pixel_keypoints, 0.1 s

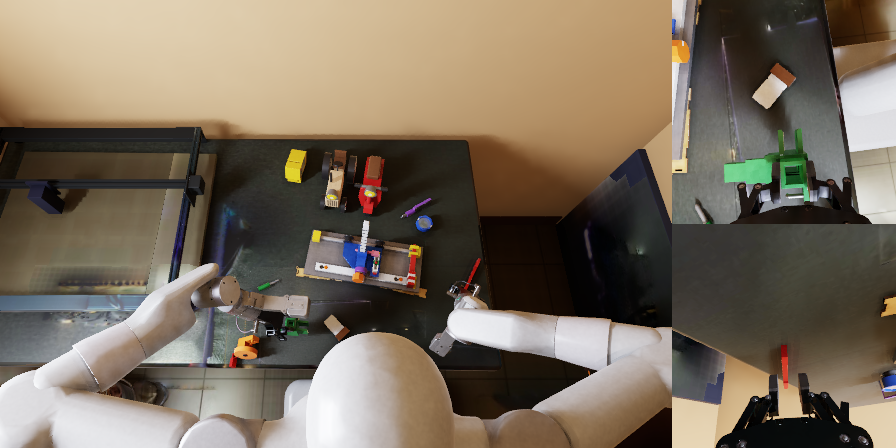R 342 179 1163, 27 -7 96, -87 -45 21, 18. L -116 241 1075, 50 40 77, -7 90 -43, 23. Camera 1191, 0 -42 -91

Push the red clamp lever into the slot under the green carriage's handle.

R630615518634603517624596516 L422628500453653504453641495
